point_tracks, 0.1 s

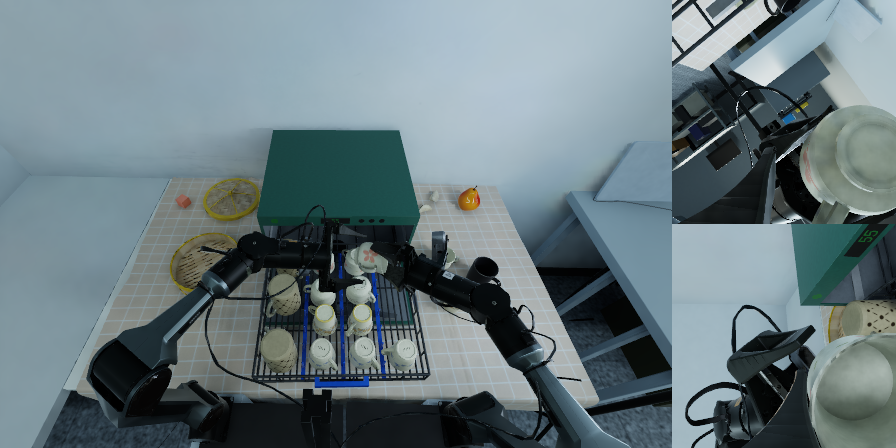R 94 72 652, -78 -31 54, 23 67 71, 67. L 47 74 657, 94 9 33, 9 -100 2, 91. Camera 897, 2 -62 -78
0: (433.4, 280.4, 0.587)
1: (377.2, 245.0, 0.622)
2: (382.5, 268.8, 0.683)
10: (303.5, 255.1, 0.617)
11: (359.9, 232.5, 0.658)
12: (355.6, 283.8, 0.656)

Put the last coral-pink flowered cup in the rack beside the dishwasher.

0: (433.5, 280.3, 0.587)
1: (377.7, 246.6, 0.626)
2: (382.3, 267.4, 0.679)
10: (314.3, 254.8, 0.622)
11: (369.5, 230.7, 0.661)
12: (366.1, 282.4, 0.660)
